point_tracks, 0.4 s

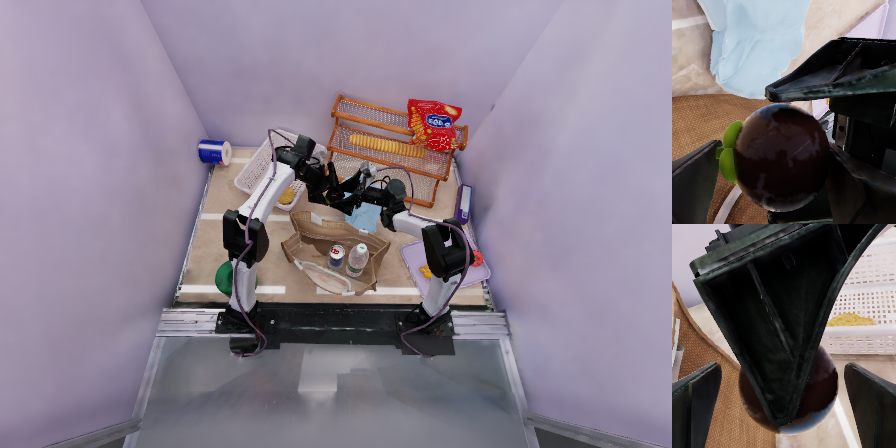R 0 -100 901, -97 -24 -4, 15 -72 68, 85. L -9 -94 915, 62 25 74, 77 -35 -53, 67. Camera 967, 5 -45 -89
0: (369.8, 203.2, 0.906)
1: (333.5, 205.2, 0.866)
2: (338.1, 185.2, 0.937)
10: (309.3, 184.3, 0.826)
11: (343.3, 191.7, 0.892)
12: (324.0, 201.7, 0.938)

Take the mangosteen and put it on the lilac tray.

0: (369.3, 203.5, 0.912)
1: (333.0, 205.5, 0.873)
2: (337.8, 185.9, 0.945)
10: (309.3, 184.3, 0.826)
11: (340.3, 193.2, 0.899)
12: (326.6, 200.3, 0.932)
